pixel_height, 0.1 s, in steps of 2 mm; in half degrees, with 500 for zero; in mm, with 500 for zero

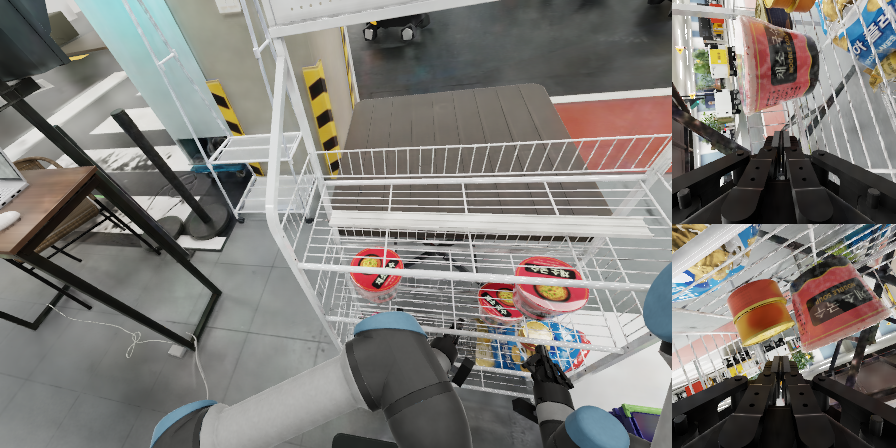R 399 909 232, 30 30 91, -82 -41 41, 2. L 212 924 326, 61 36 71, -24 93 -27, 1. Camera 1400, -14 75 64, 98 19 0

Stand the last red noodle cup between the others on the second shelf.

R541351242501499500499 L459322235498499498499
